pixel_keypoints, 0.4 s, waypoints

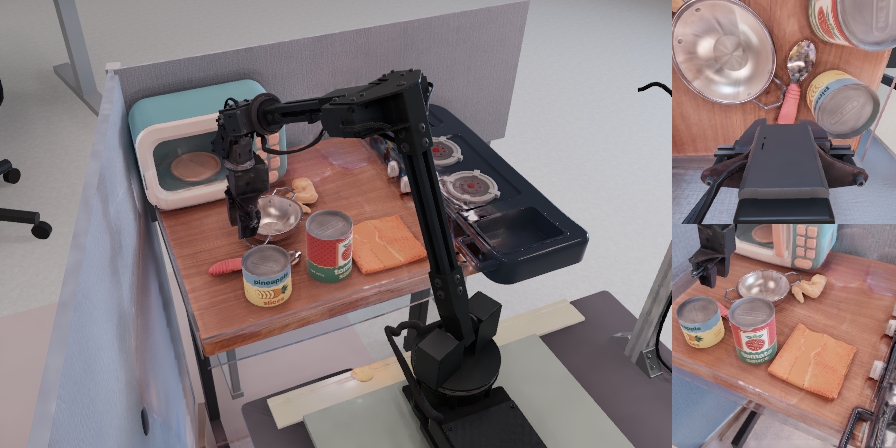R -130 0 906, -2 83 56, 43 51 -74, 33. Camera 641, 0 -78 -63

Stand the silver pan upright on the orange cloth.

R460363516436454516467483536
